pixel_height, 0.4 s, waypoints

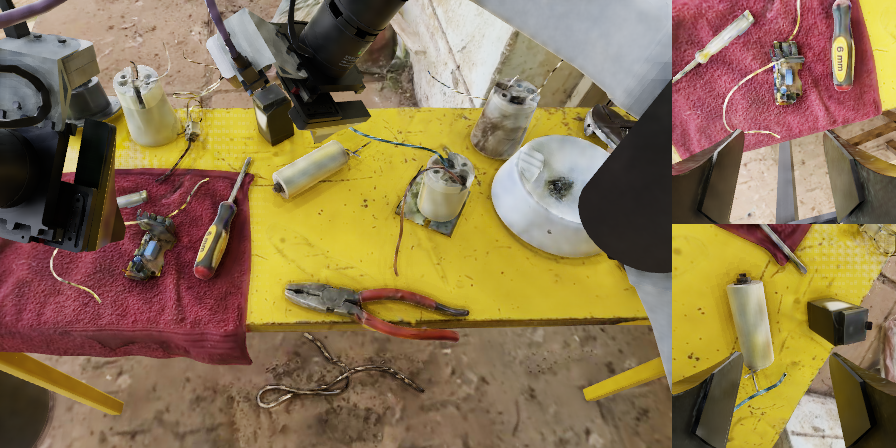R -29 358 390, -54 84 -1, -50 -31 81, 71. L -228 342 223, 15 83 54, 97 0 -25, 66. Camera 479, 2 84 54, 100 -3 0

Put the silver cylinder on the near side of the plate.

R310134091492500490499 L082218136500500500499
